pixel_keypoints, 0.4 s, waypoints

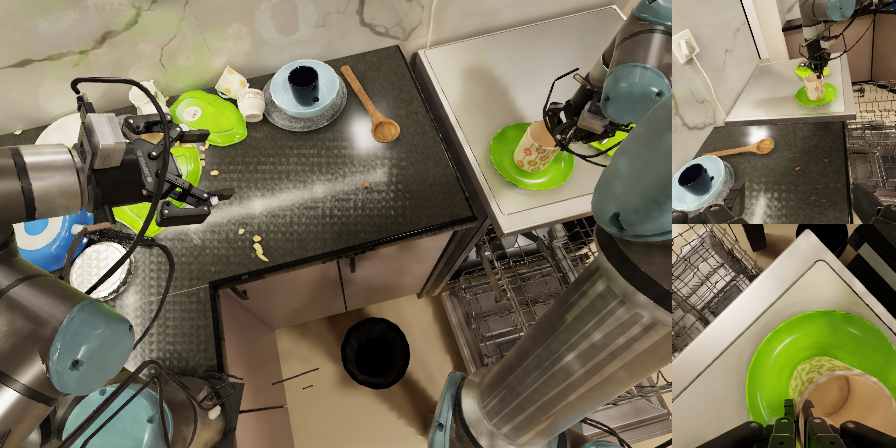R 480 -173 802, 6 41 91, -86 -43 26, 8. L -161 -83 526, 70 -20 69, 42 89 -17, 88. Camera 771, -6 -41 -91

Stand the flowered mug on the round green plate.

R758316492743385486710368499 L292424500
